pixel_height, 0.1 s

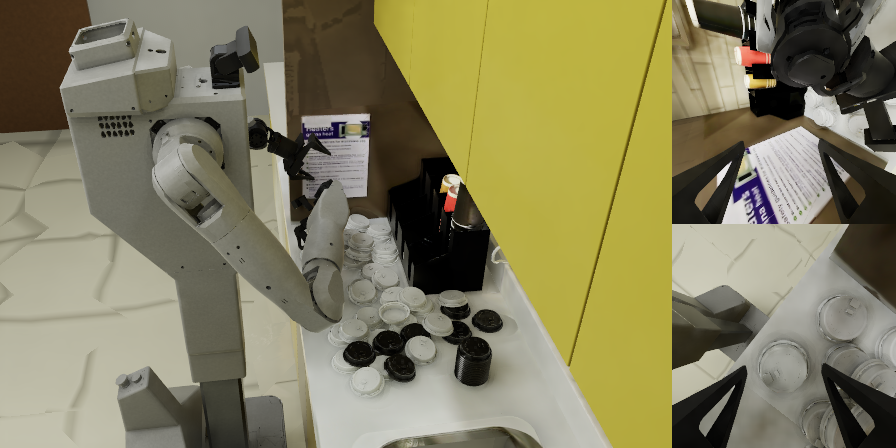R -74 1239 1727, -29 92 26, 68 1 73, 89. L -49 1005 1772, 83 55 12, -54 84 -8, 89. Camera 1305, 0 56 83, 100 0 0

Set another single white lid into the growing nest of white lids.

R315228084511514506501 L319165300
